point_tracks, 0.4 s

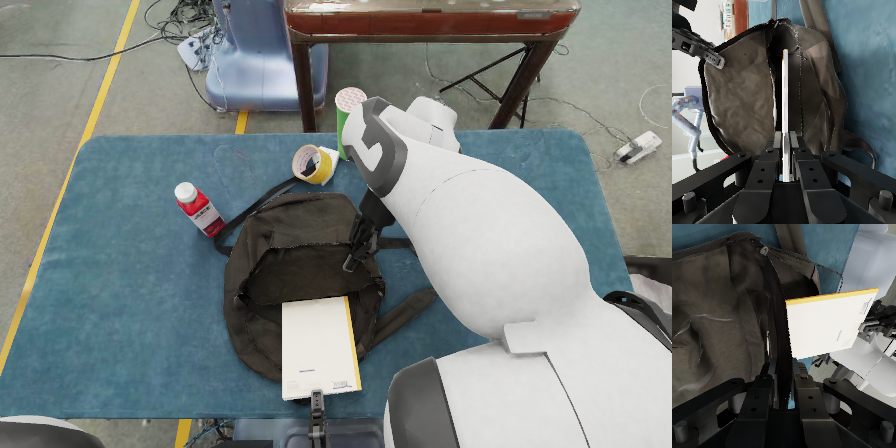R 29 72 742, -42 82 39, 11 48 -87, 10. L -33 326 679, -8 -70 71, 6 71 70, 6. Camera 861, -2 -39 -92
0: (378.7, 210.2, 0.696)
1: (349.5, 256.0, 0.756)
2: (351.7, 264.6, 0.729)
10: (321.3, 480.4, 0.593)
11: (318.5, 404.9, 0.688)
12: (317.2, 399.6, 0.670)

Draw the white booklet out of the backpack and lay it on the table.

0: (378.6, 210.2, 0.696)
1: (349.8, 257.3, 0.752)
2: (351.3, 263.1, 0.734)
10: (310.1, 495.4, 0.570)
11: (299.5, 415.3, 0.659)
12: (297.5, 411.8, 0.645)
